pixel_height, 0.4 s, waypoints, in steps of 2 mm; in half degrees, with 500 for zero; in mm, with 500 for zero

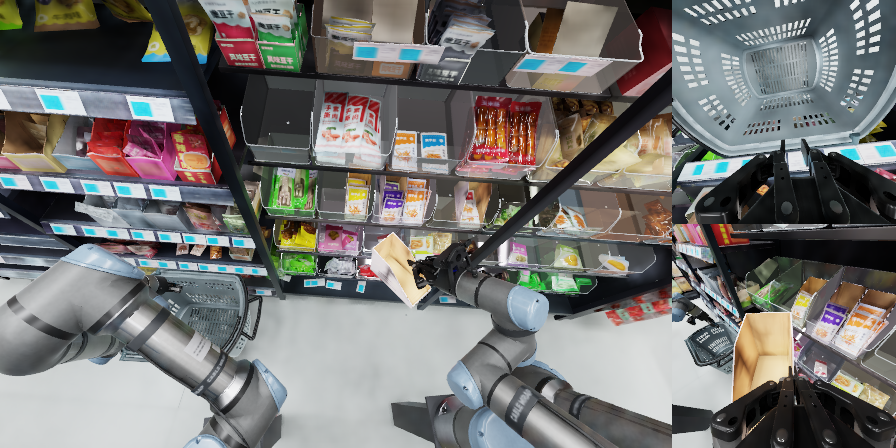R 245 724 319, -49 64 59, 77 0 64, 2. L -603 1132 376, 8 95 31, -98 2 20, 28. Camera 1629, 3 85 52, 100 -4 0

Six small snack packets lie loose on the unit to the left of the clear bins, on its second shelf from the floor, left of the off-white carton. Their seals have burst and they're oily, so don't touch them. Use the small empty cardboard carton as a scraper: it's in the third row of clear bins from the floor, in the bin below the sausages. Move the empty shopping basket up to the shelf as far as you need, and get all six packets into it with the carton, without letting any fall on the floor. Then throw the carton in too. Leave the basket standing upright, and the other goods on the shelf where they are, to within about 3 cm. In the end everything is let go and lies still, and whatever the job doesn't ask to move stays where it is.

R412263452500500500499 L172298314515490489501
